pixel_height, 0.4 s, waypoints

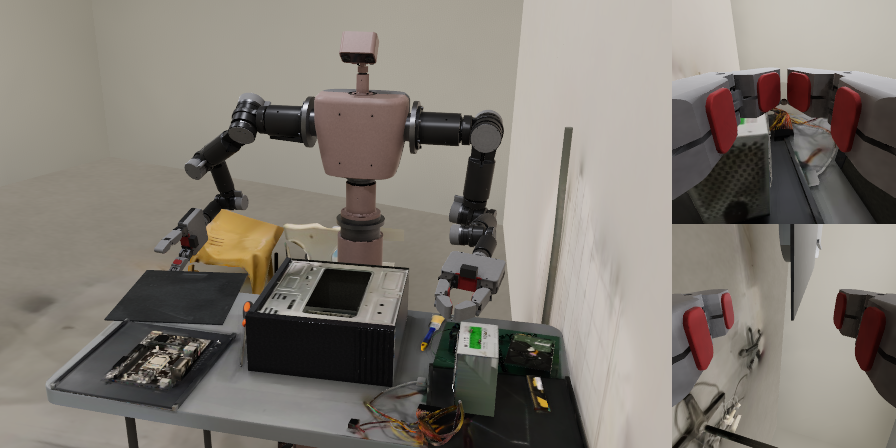R -590 908 2078, -33 25 -91, -8 -97 -24, 106. L 268 719 1363, -40 11 -91, -91 0 41, 8. Camera 912, 0 34 94, 100 0 0

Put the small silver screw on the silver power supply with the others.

R164265004500500500500 L477309208499501501499
